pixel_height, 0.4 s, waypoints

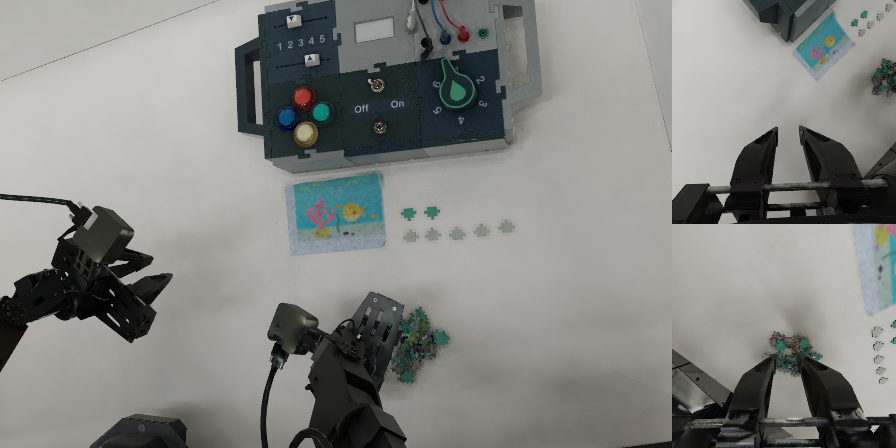R -187 818 -102, -1 100 0, 39 0 92, 27. L -465 722 0, 23 94 24, 78 -3 -63, 30. Camera 859, -29 95 7, 96 29 0

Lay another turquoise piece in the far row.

R378354027499507500499 L154272137500500500500
